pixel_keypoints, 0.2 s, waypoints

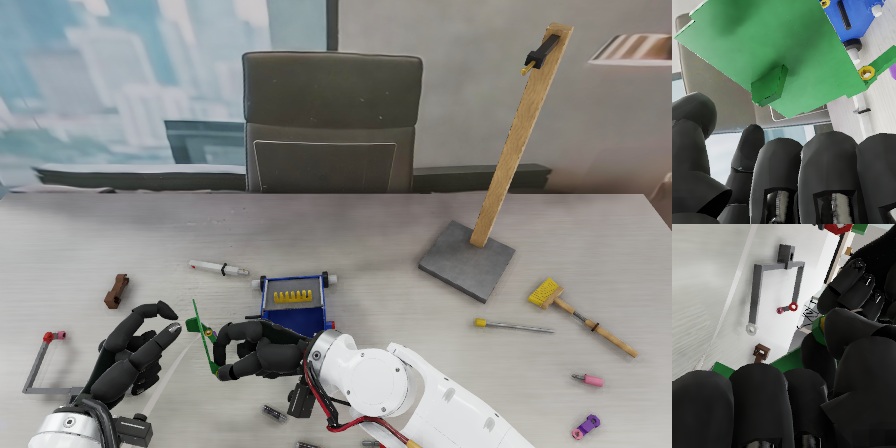R -170 201 584, -90 28 -33, 40 25 -88, 3, tips -8 -142 185, -3 -149 183, -19 -117 104, -8 -115 99, 5 -116 88. L -234 142 591, 78 -59 20, -41 -24 88, 24, tips -18 139 199, -13 166 192, -13 122 113, 1 121 103, 13 122 90. Camera 695, 0 -69 -73

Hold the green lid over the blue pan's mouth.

R460663500381704497383715503t500500500i500500500r500500500 L273724516345634512347653519t499499500i500500500
